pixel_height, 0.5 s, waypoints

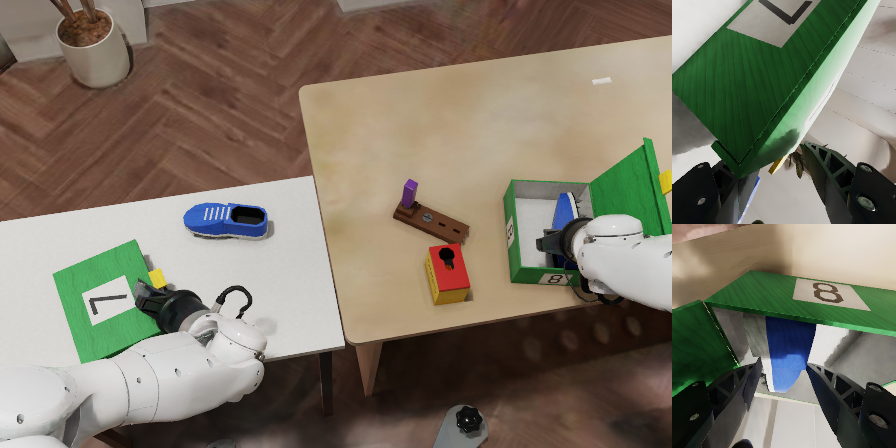R 421 998 529, 11 81 57, -99 15 -2, 50. L -319 990 427, -66 42 62, -60 -80 -10, 44. Camera 1051, 0 88 48, 100 0 0

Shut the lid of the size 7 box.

R567236052500500500515 L151285061500500500500
